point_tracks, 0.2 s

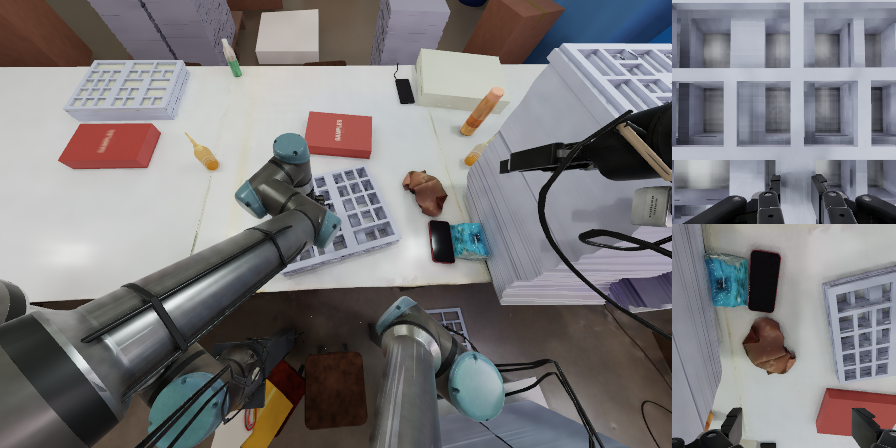R 338 -102 351, -3 -11 99, -100 3 -3, 87. L -105 -32 706, -3 43 90, -96 25 -15, 28. Camera 1436, 3 -38 -92
0: (627.0, 148.4, 0.232)
1: (555.6, 166.0, 0.353)
2: (496.7, 167.6, 0.350)
10: (302.4, 196.4, 0.598)
11: (300.0, 216.8, 0.702)
12: (313.1, 213.5, 0.709)

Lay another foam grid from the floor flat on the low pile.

0: (627.0, 148.4, 0.232)
1: (555.7, 166.0, 0.353)
2: (496.7, 167.6, 0.350)
10: (302.6, 197.2, 0.601)
11: (304.0, 216.3, 0.708)
12: (309.5, 215.0, 0.711)
